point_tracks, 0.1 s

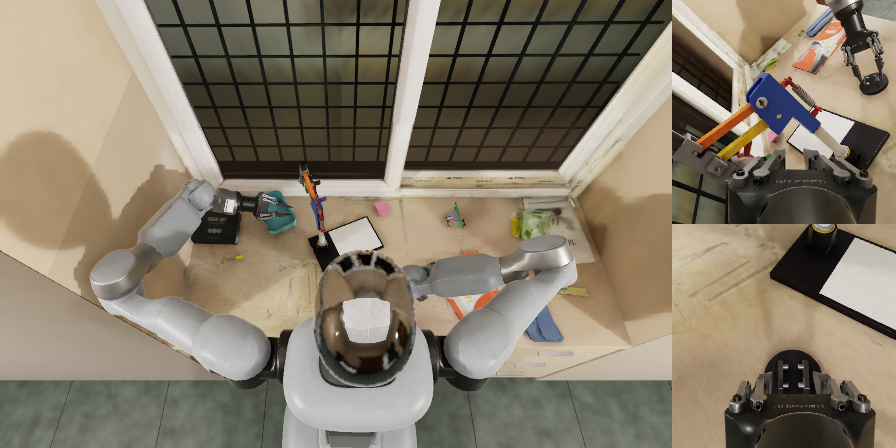R 105 227 1354, -38 20 90, 57 -72 40, 48. L -155 -45 1269, 86 12 49, -22 96 15, 22. Camera 1309, -2 -50 -86
0: (381.7, 285.8, 1.245)
1: (360.0, 294.9, 1.340)
2: (370.4, 280.0, 1.367)
10: (255.2, 205.3, 1.209)
11: (288.6, 216.6, 1.272)
12: (291.1, 204.4, 1.265)

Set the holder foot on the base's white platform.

0: (381.7, 285.8, 1.246)
1: (363.4, 290.0, 1.349)
2: (367.1, 284.8, 1.359)
10: (255.2, 205.3, 1.209)
11: (288.6, 216.6, 1.272)
12: (291.2, 204.3, 1.265)
